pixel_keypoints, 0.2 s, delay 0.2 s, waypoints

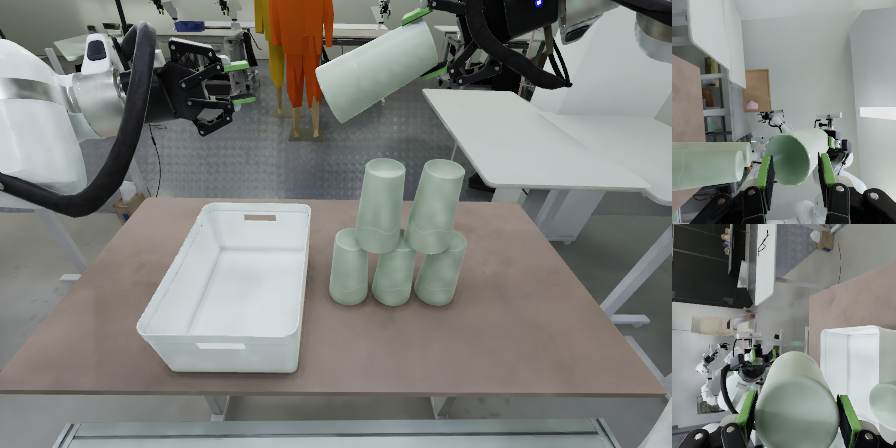R 114 -250 450, -83 12 55, 47 69 55, 69. L -145 -226 501, 93 -26 24, -6 -78 -63, 40. Camera 576, 2 -78 -63

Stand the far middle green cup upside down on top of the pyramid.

R681117387581204489605243423 L285309502356237474377340528
